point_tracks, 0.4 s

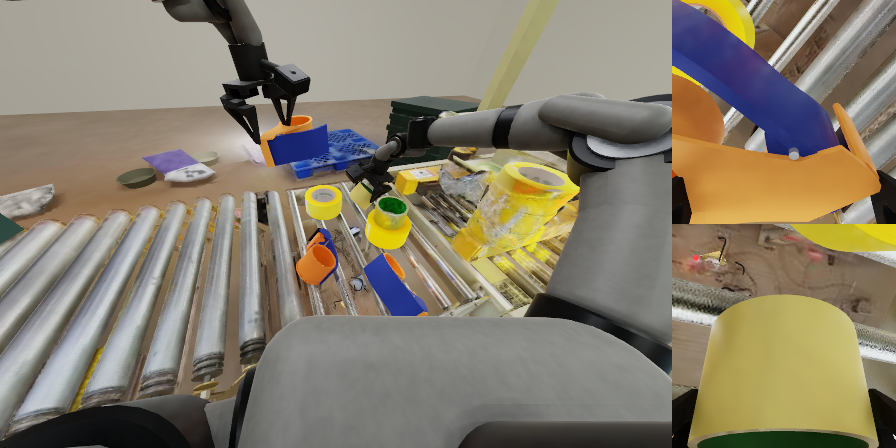R 99 -109 633, -28 61 74, -53 -74 41, 80. L -136 -197 399, 6 69 72, -56 63 -55, 82. Base. Camera 417, 2 -72 -69
0: (381.6, 161.0, 0.544)
1: (374.3, 201.8, 0.613)
2: (356.7, 181.9, 0.654)
10: (249.7, 55.4, 0.312)
11: (252.9, 140.2, 0.371)
12: (288.5, 123.1, 0.427)
base: (0.000, 0.000, 0.000)

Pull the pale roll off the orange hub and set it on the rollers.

0: (380.8, 164.6, 0.551)
1: (372.7, 203.4, 0.622)
2: (357.2, 185.8, 0.658)
10: (254.3, 54.5, 0.314)
11: (260.6, 135.2, 0.381)
12: (283.1, 126.3, 0.417)
